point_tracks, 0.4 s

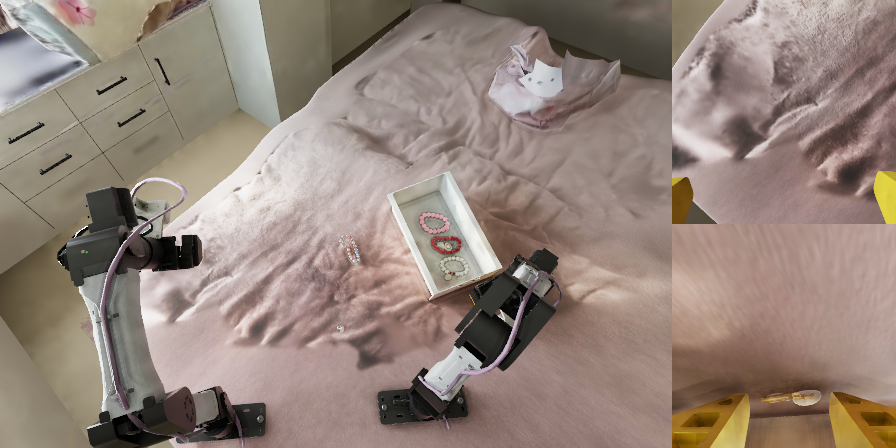R 395 182 1018, -10 22 97, -90 40 -19, 42. L -339 59 771, -4 8 100, 100 -8 4, 94. Camera 979, -2 -54 -84
0: (509.3, 290.1, 0.901)
1: (494.4, 287.5, 1.023)
2: (475.2, 297.6, 1.012)
10: (139.2, 253.2, 0.652)
11: (196.3, 250.8, 0.774)
12: (138.6, 255.8, 0.769)

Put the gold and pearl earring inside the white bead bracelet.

0: (509.1, 290.1, 0.904)
1: (492.3, 288.6, 1.025)
2: (476.5, 297.1, 1.015)
10: (139.3, 253.2, 0.652)
11: (196.4, 250.8, 0.774)
12: (138.7, 255.7, 0.769)
